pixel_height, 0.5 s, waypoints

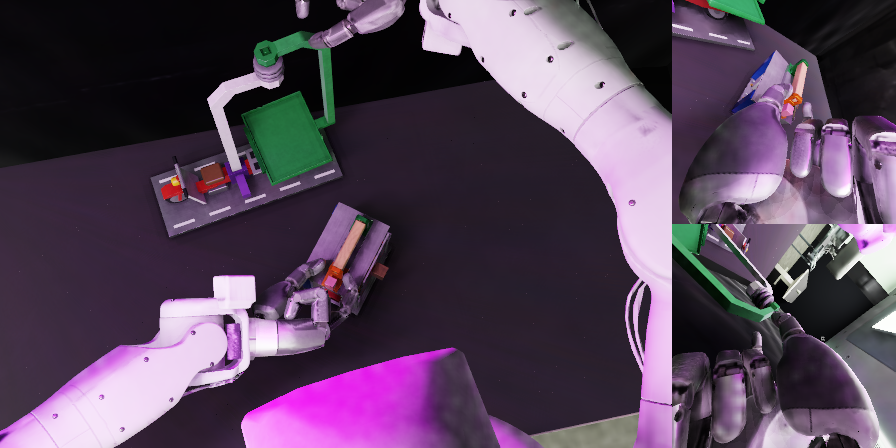R -29 703 471, -68 67 -29, 34 -7 -94, 33, tips -51 -72 201, -47 -113 199, -28 -77 98, -6 -78 91, 12 -85 82. L -4 908 212, 48 17 86, 87 -6 -48, 30, tips -47 77 196, -47 116 196, -26 79 99, -6 81 93, 13 87 83. Camera 1059, 0 96 30, 100 0 0

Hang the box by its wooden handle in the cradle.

R312026356500500500502t500499500i500501500 L347249143500500500502t500501500i500499500
